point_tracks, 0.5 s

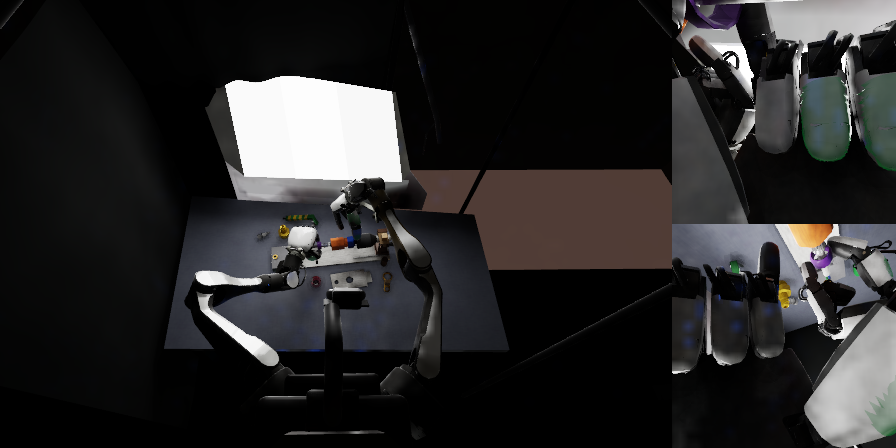R 48 24 1329, -17 95 24, 46 30 -84, 92, tips 25 134 70, 27 15 79, 19 75 5, 35 73 -7, 50 72 -24. L -67 81 1384, 79 4 61, -12 -97 21, 28, tips 38 -105 66, 38 -51 69, 19 -76 8, 34 -74 -5, 46 -74 -24. Camera 1294, 1 -54 -84
0: (355.6, 198.0, 1.299)
1: (342.1, 225.9, 1.376)
2: (357.4, 235.6, 1.282)
3: (0.025, 0.134, 0.070)
4: (0.027, 0.015, 0.079)
5: (0.019, 0.075, 0.005)
6: (0.035, 0.073, -0.007)
7: (0.050, 0.072, -0.024)
10: (290.4, 245.6, 1.310)
11: (317.5, 239.4, 1.389)
12: (318.8, 252.0, 1.379)
13: (0.038, -0.105, 0.066)
14: (0.038, -0.051, 0.069)
15: (0.019, -0.076, 0.008)
16: (0.034, -0.074, -0.005)
17: (0.046, -0.074, -0.024)

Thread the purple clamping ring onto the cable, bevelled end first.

0: (355.7, 198.0, 1.299)
1: (342.0, 225.7, 1.377)
2: (357.6, 235.7, 1.281)
3: (0.025, 0.133, 0.071)
10: (292.3, 245.6, 1.310)
11: (319.7, 242.7, 1.385)
12: (320.4, 247.9, 1.381)
